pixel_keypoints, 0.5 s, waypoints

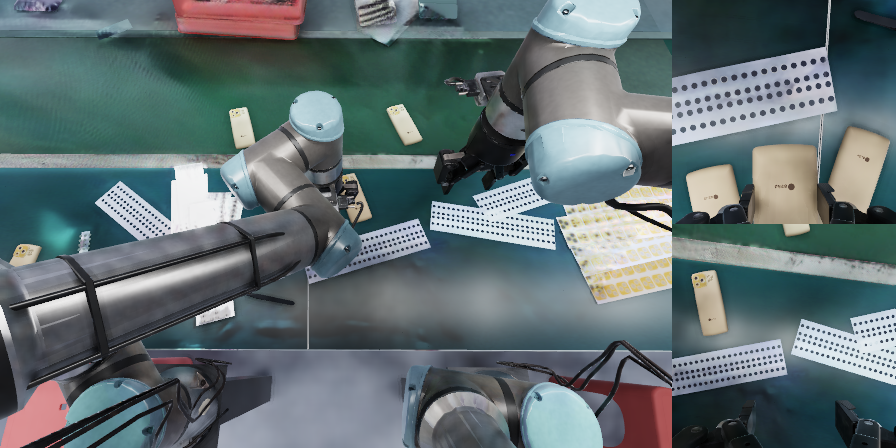R 224 -67 584, 0 39 92, 99 -11 4, 67. L -25 -34 762, 0 39 92, -99 10 -4, 53. Camera 766, 0 -39 -92

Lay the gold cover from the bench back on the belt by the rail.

R659379500602446500654439500 L449354584449403573463402570
